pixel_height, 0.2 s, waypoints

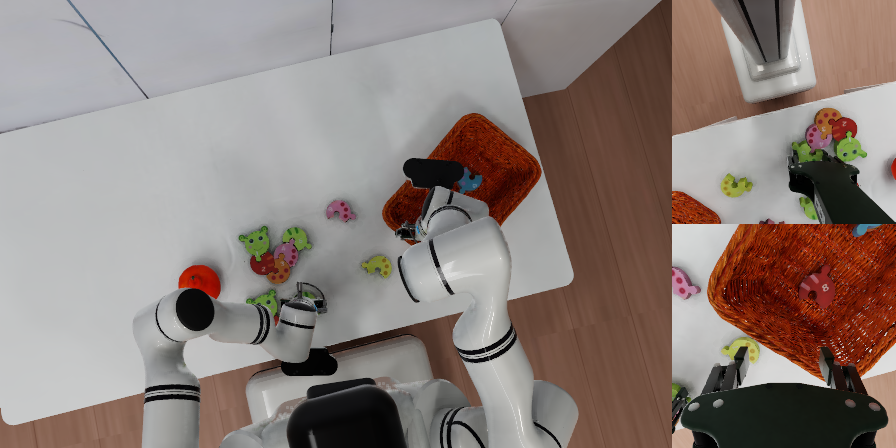R 165 1280 149, 0 100 1, 100 0 -9, 62. L -60 1396 28, 0 99 14, -100 -1 1, 50. Camera 1417, 0 99 13, 100 0 0

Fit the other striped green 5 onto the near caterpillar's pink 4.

R421237138500500500501 L304303018500500500488
